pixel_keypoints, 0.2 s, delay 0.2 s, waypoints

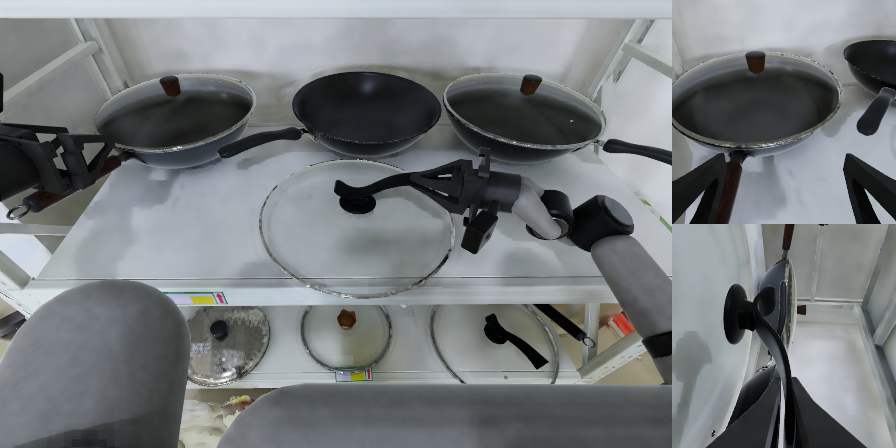R 124 -66 504, -95 -18 26, -7 -70 -71, 7. L -357 -121 469, 26 -55 79, 96 19 -18, 76. Base. Camera 21, 0 -70 -72

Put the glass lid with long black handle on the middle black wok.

R686393394589397370591378376 L159428501280380499221366502 B500500500
